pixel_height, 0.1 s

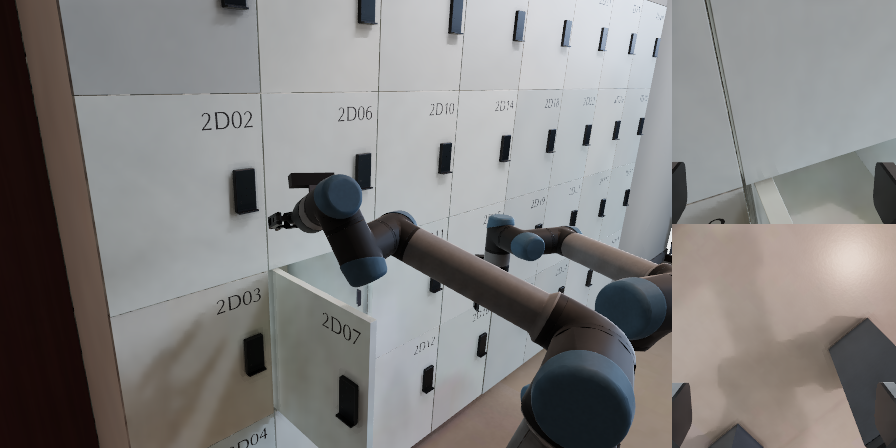R 494 681 1284, -1 100 -5, 100 1 -3, 85. L -88 307 978, -33 44 83, 94 5 35, 85. Camera 888, 0 30 95, 100 0 0

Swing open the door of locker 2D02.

R491309207 L277206632518485505500
